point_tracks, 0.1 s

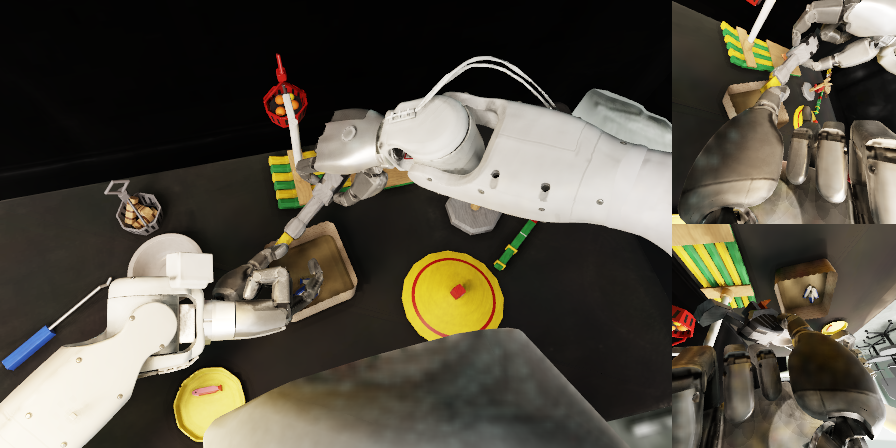R -11 -54 713, -18 33 93, 76 64 -7, 27, tips -54 -73 200, -52 -110 200, -28 -75 100, -8 -78 94, 10 -86 82. L -55 46 663, 47 -73 49, 88 42 -20, 35, tips -48 74 196, -47 118 196, -26 77 97, -6 80 93, 13 86 84. Camera 788, 0 -42 -91
0: (344.5, 151.2, 0.601)
1: (316.9, 178.5, 0.714)
2: (340.6, 198.1, 0.711)
3: (-0.054, -0.073, 0.200)
4: (-0.052, -0.110, 0.200)
5: (-0.028, -0.075, 0.100)
6: (-0.008, -0.078, 0.094)
7: (0.010, -0.086, 0.082)
10: (249.8, 328.0, 0.604)
11: (313.8, 265.1, 0.658)
12: (280.3, 248.1, 0.669)
13: (-0.048, 0.074, 0.196)
14: (-0.047, 0.118, 0.196)
15: (-0.026, 0.077, 0.097)
16: (-0.006, 0.080, 0.093)
17: (0.013, 0.086, 0.084)

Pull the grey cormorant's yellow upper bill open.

0: (367.1, 151.3, 0.620)
1: (327.6, 180.7, 0.723)
2: (334.5, 191.5, 0.722)
3: (-0.054, -0.072, 0.200)
10: (249.9, 328.1, 0.604)
11: (314.6, 265.5, 0.657)
12: (279.5, 247.7, 0.669)
14: (-0.046, 0.117, 0.196)
